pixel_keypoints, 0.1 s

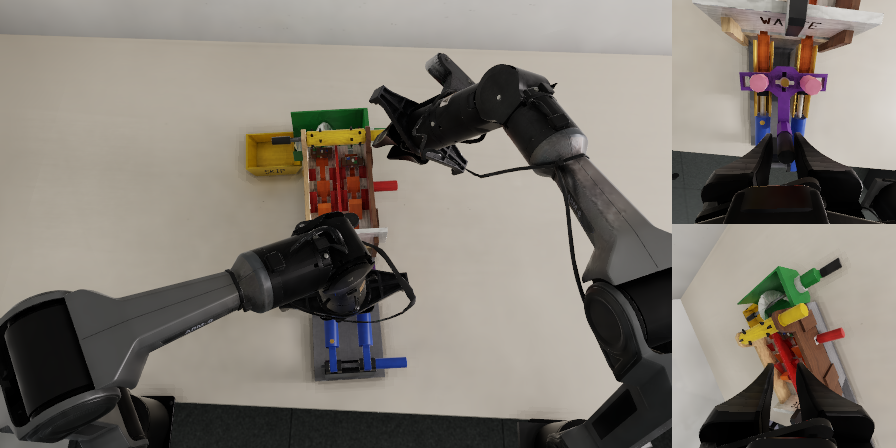R 75 -113 746, -52 12 85, 74 56 38, 21. L 15 110 715, 7 38 92, 99 -16 -1, 21. Camera 840, -1 -38 -93

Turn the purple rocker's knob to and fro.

R611347500542369500562395500 L499589498518617500491615504
